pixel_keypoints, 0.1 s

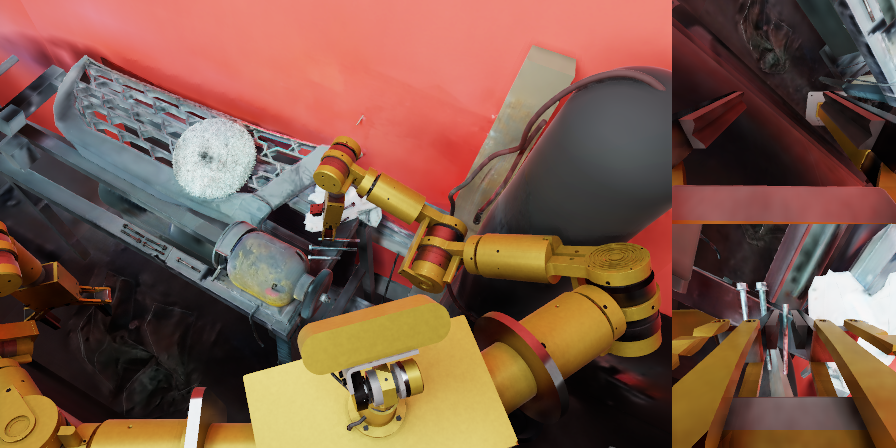R -27 35 1409, -13 50 85, 3 -86 51, 15. L -532 202 1116, -1 49 87, 96 -23 14, 91. Camera 1255, 0 -51 -86

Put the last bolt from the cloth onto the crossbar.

R495485500490530498490509501
